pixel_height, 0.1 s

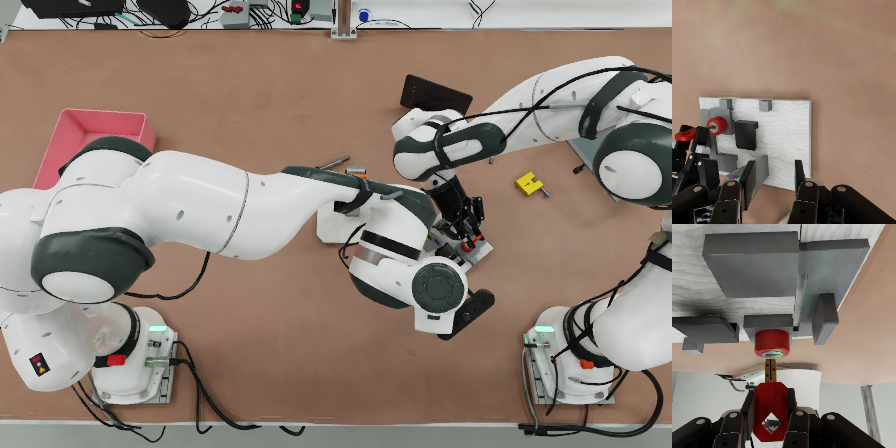R 344 945 317, 55 49 -68, 78 0 63, 30. L 215 867 205, 22 94 26, -75 34 -57, 36. Camera 1036, 0 93 36, 100 0 0

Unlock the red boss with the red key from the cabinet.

R473239082501499498470 L434277169500500500499
